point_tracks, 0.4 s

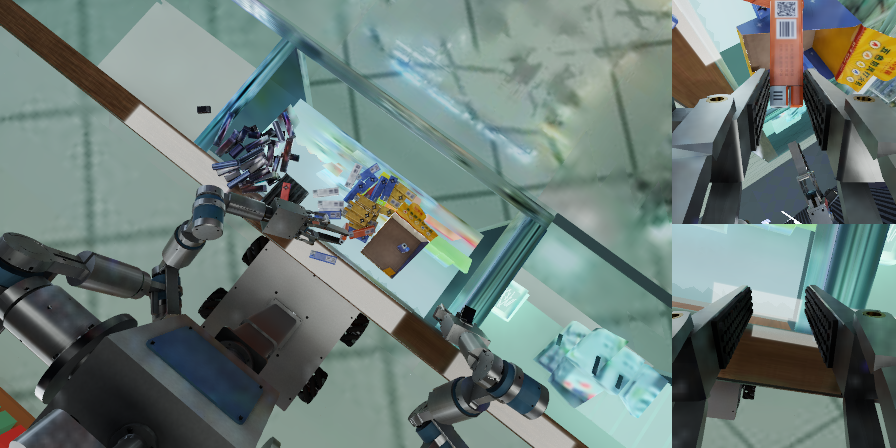R 298 233 956, 13 -2 99, 89 43 -11, 38. L 10 33 979, 78 26 57, 55 -71 -44, 24. Camera 1125, 0 -13 -99
0: (458.8, 326.6, 0.837)
1: (439.4, 307.7, 0.959)
2: (460.0, 317.8, 0.953)
10: (302.3, 224.7, 0.911)
11: (344.2, 230.4, 0.969)
12: (335.1, 241.7, 0.989)

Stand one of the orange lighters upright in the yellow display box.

0: (458.9, 326.6, 0.837)
1: (439.3, 307.6, 0.959)
2: (460.1, 317.9, 0.953)
10: (329.0, 228.8, 0.929)
11: (369.4, 230.7, 0.985)
12: (366.1, 244.5, 0.985)
